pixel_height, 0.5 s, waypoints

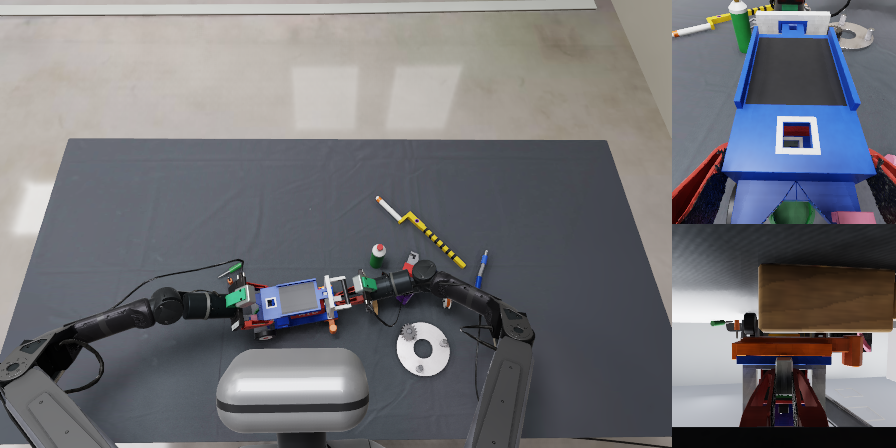R 31 1153 355, -95 26 -18, 19 1 -98, 14. L -154 1088 319, 85 51 16, 19 0 -98, 80. Camera 1208, 2 89 45, 100 -2 0

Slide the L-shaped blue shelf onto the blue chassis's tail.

R340300055500501499486 L267305121500500498459
